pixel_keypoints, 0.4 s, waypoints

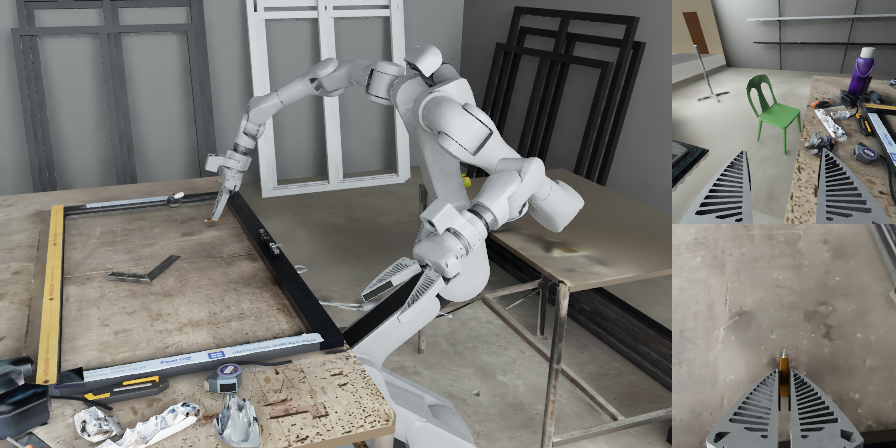R -414 -28 2408, -39 89 23, -24 -34 91, 12. L 90 146 1271, -73 61 -31, -56 -28 78, 93. Base. Camera 832, 0 -94 -34

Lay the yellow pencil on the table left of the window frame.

R391422494380471496379468491 L595559499530603501570639497
